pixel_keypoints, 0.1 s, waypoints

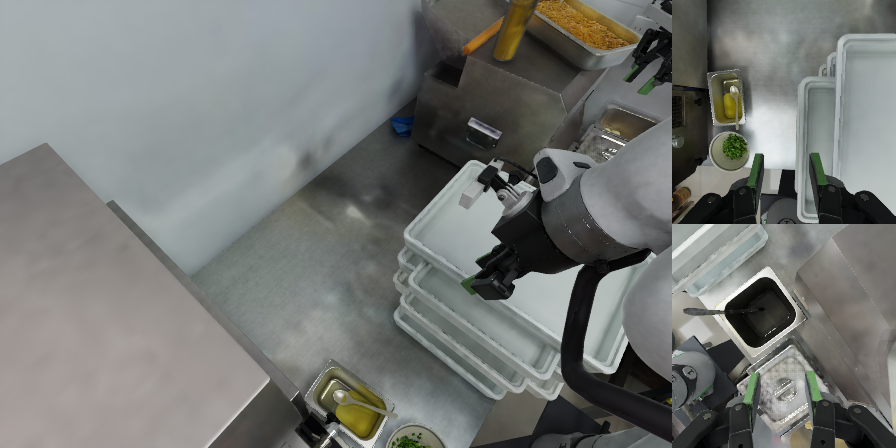R 698 -325 817, -25 61 75, -23 -79 56, 45. L 212 75 525, -27 42 86, 63 -60 49, 45. Camera 910, 0 -58 -82

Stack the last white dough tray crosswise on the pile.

R850211500811304497789277502 L689560467641568480617617483
